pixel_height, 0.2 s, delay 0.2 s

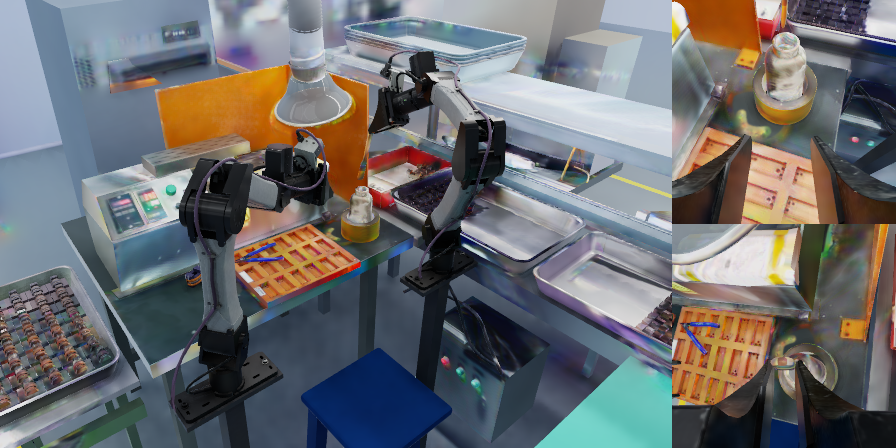R 103 514 1340, -75 47 46, 63 33 70, 15. L -34 615 1175, 57 20 79, 81 -1 -58, 44. Camera 828, 0 52 85, 100 0 0

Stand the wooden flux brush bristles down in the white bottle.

R375133302500500500485 L322190213500500500501
